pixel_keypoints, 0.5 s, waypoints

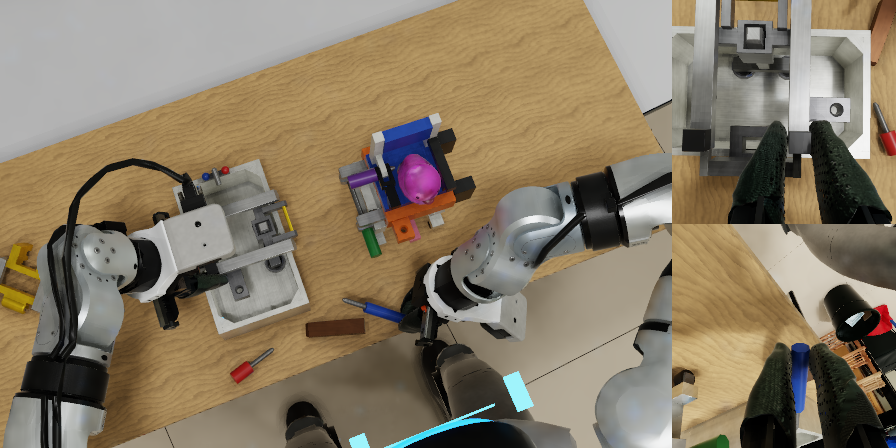R 78 99 885, -38 38 84, -16 87 -47, 10. L -126 48 849, 46 6 88, 33 91 -24, 12. Camera 951, 0 -26 -97

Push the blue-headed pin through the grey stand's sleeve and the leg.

R573595475508638467497655468 L297567500379583502374556498
